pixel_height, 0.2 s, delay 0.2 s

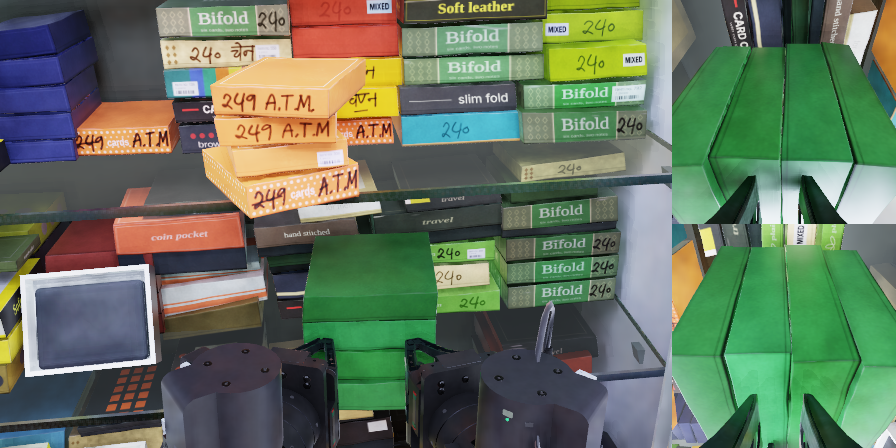R 60 355 524, -27 -1 96, -1 100 1, 22. L -25 360 536, 29 3 95, 1 -100 3, 21. Camera 422, -1 39 92, 100 3 0

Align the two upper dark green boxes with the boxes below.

R417370060500499501501 L320368059502501500501
